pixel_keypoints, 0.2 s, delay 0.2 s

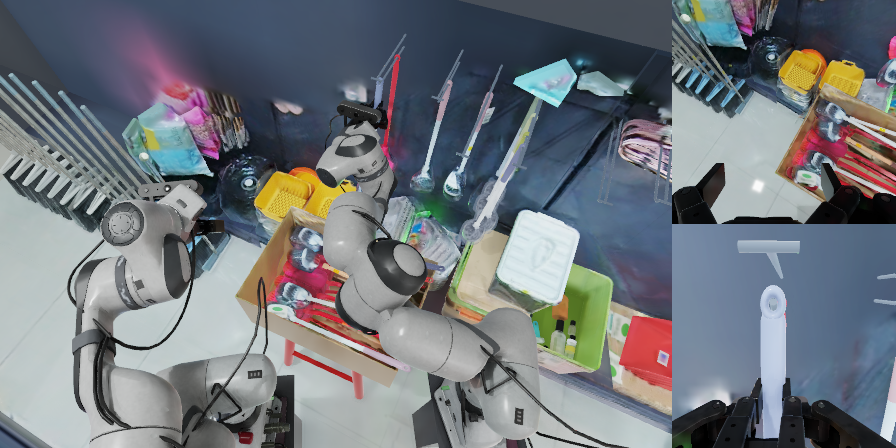R 127 -370 1262, 44 -72 54, 90 37 -25, 20. L -329 14 981, 1 4 100, 100 -10 -1, 88. Camera 1988, -2 -51 -86

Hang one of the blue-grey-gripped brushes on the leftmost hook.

R526354514539318509545321513
